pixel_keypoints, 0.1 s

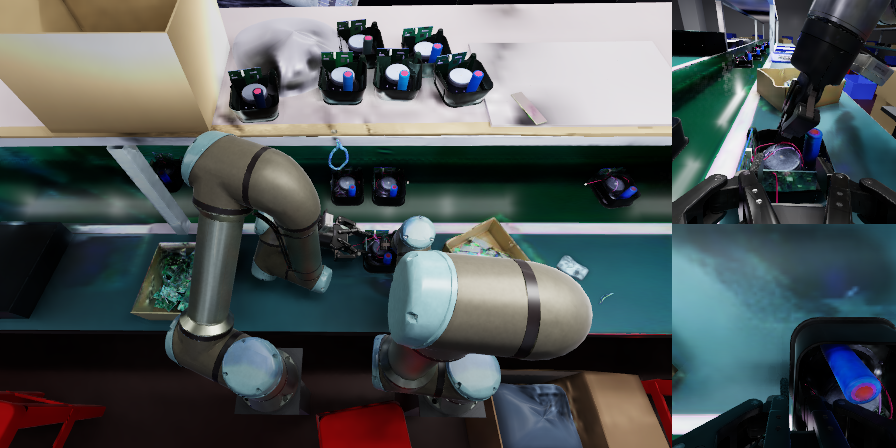R 191 74 1115, 2 18 98, -100 0 3, 13. L 87 60 1081, 93 22 30, -3 86 -52, 56. Camera 1038, -2 -50 -86

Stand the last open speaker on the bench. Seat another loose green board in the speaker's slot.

R569529500569536500555536500 L493518501529546504529516500
